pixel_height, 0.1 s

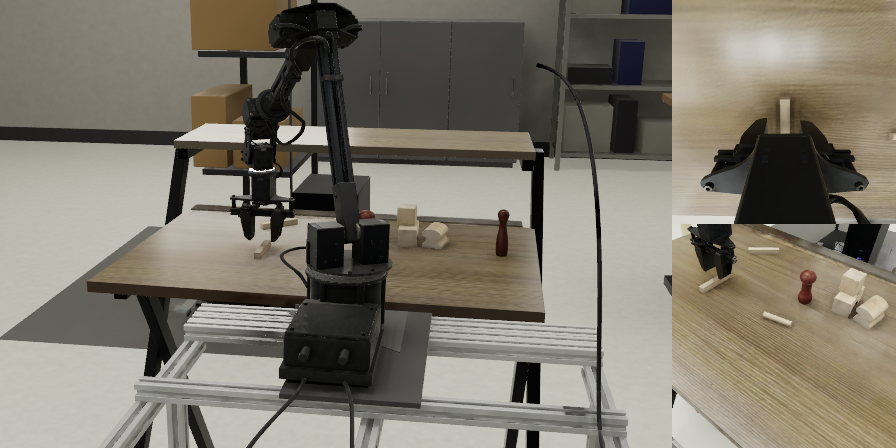R -112 370 1301, 0 100 1, 99 0 -17, 34. Camera 402, 0 26 96, 100 0 0

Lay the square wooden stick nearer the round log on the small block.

R264242017498501499499
